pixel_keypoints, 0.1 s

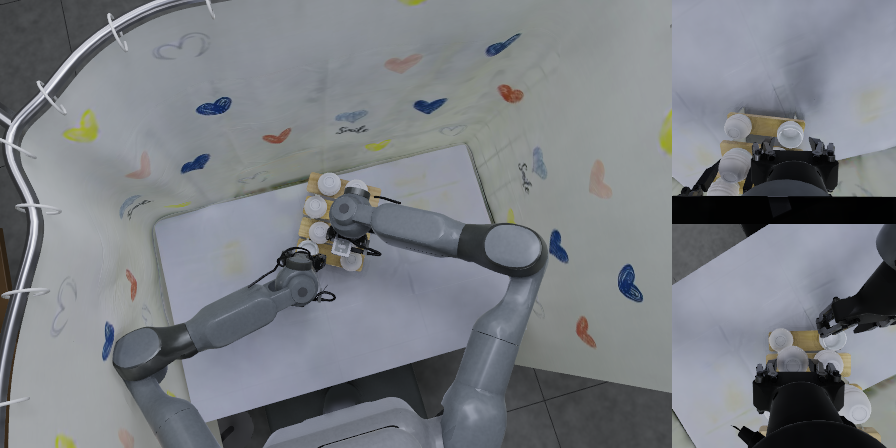R 27 50 1460, -1 23 97, -97 -23 5, 61. L -83 81 1480, 3 -15 99, -100 -10 1, 71. Camera 1587, 0 -19 -98

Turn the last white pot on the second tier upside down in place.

R510514499522532500497524499 L467560501456544501485548501
